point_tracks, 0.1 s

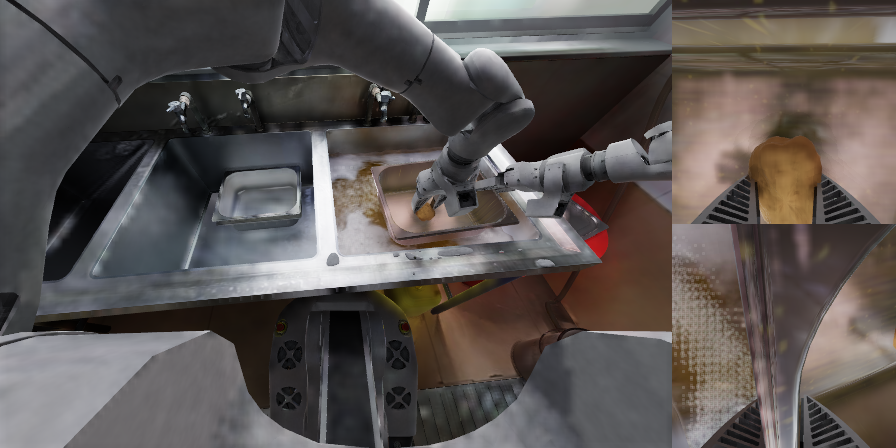R 409 -102 625, -37 2 93, -92 -12 -37, 23. L 262 -49 611, 10 35 93, -98 17 4, 43. Base. Head 0 57. Camera 449, 0 -55 -83
0: (517.5, 181.9, 0.513)
1: (475.2, 191.6, 0.633)
2: (465.5, 189.0, 0.616)
10: (439.0, 186.6, 0.499)
11: (413.3, 209.3, 0.612)
12: (434.6, 205.6, 0.610)
base: (0.000, 0.000, 0.000)
head: (0.000, 0.998)

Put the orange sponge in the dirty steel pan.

0: (517.7, 181.9, 0.513)
1: (472.8, 190.9, 0.628)
2: (468.3, 189.7, 0.621)
10: (438.5, 186.7, 0.501)
11: (413.9, 209.1, 0.614)
12: (433.3, 205.7, 0.612)
